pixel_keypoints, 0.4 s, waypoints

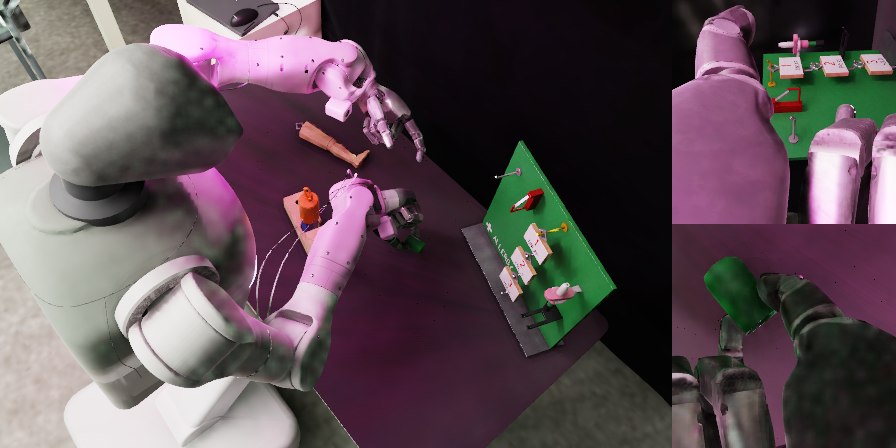R 171 39 1260, 55 74 39, -62 67 -40, 23, tips -47 -80 198, -45 -113 197, -26 -78 97, -6 -81 91, 13 -87 80. L 128 -144 1124, 9 94 -34, 65 21 73, 84, tips -61 51 195, -65 152 194, -28 80 95, -8 83 91, 11 89 81. Camera 1156, 0 -51 -86

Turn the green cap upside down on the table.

R550475500583529492577538499 L556319500577407502547382498t500500500i500500500
